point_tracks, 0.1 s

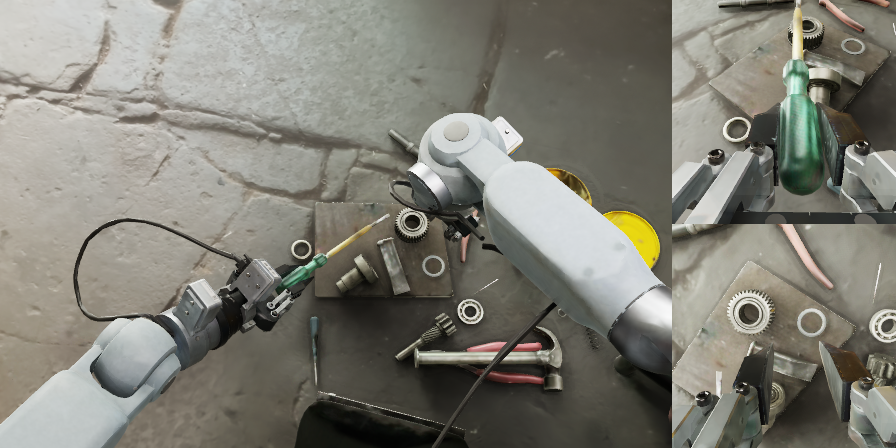R 150 3 1129, 4 26 96, 64 73 -22, 32. L -48 73 1129, 64 -30 71, 65 70 -29, 23. Camera 1187, 0 -37 -93
0: (448.2, 202.5, 1.013)
1: (428.1, 213.1, 1.135)
2: (452.5, 239.6, 1.123)
10: (243.1, 305.4, 1.044)
11: (312.5, 285.1, 1.123)
12: (293.6, 264.0, 1.135)

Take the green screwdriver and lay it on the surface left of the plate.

0: (462.9, 199.7, 1.027)
1: (440.7, 209.6, 1.149)
2: (465.9, 234.4, 1.138)
10: (220.9, 311.6, 1.045)
11: (282.1, 281.2, 1.132)
12: (272.3, 272.2, 1.138)
